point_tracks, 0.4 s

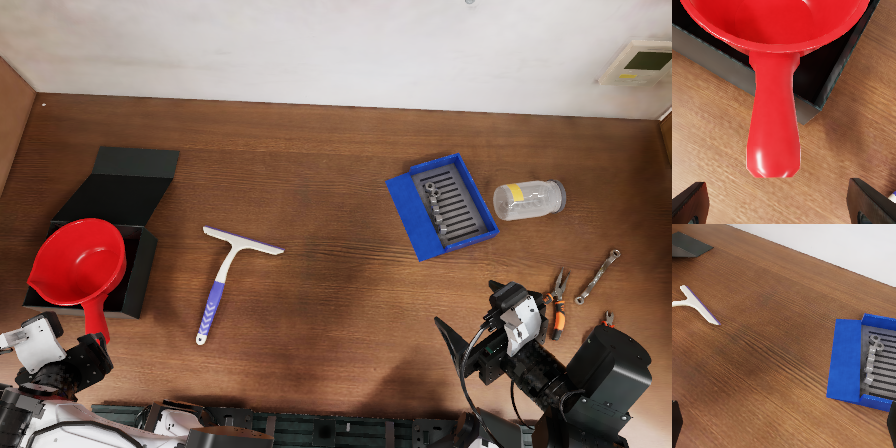R 189 119 603, -47 -53 71, 85 -49 20, 95. L -425 207 706, -22 -23 95, 89 -45 10, 64. Camera 901, 1 -38 -92
0: (536.8, 372.6, 0.518)
1: (436.7, 328.9, 0.591)
2: (500.0, 286.4, 0.615)
10: (51.7, 391.9, 0.593)
11: (105.2, 336.1, 0.710)
12: (57.7, 360.2, 0.702)

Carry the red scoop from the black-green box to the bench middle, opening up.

0: (536.8, 372.5, 0.518)
1: (436.6, 328.9, 0.591)
2: (499.9, 286.4, 0.615)
10: (60.4, 378.3, 0.624)
11: (110.9, 327.8, 0.742)
12: (64.6, 350.6, 0.733)
